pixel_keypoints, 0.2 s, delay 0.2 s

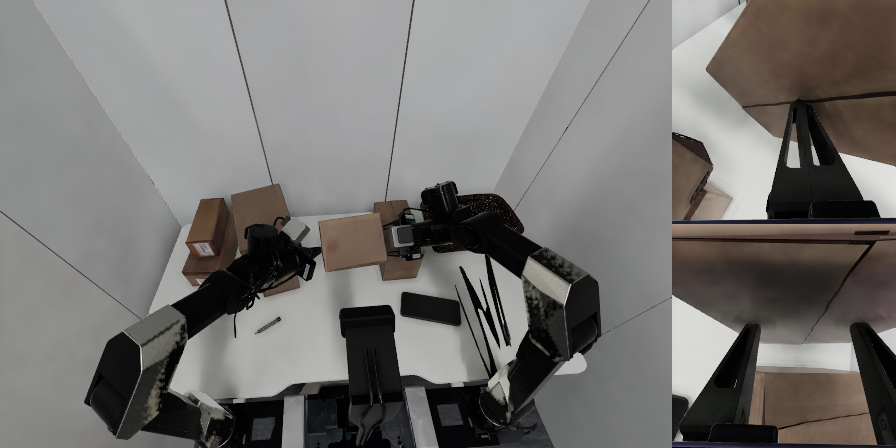R 117 43 704, -74 19 64, -13 -98 13, 57. L -43 65 695, 66 -18 73, 70 49 -51, 0. Camera 799, -3 -66 -75

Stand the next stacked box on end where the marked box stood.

R573538525534590480528543529 L433592527478581516474575519
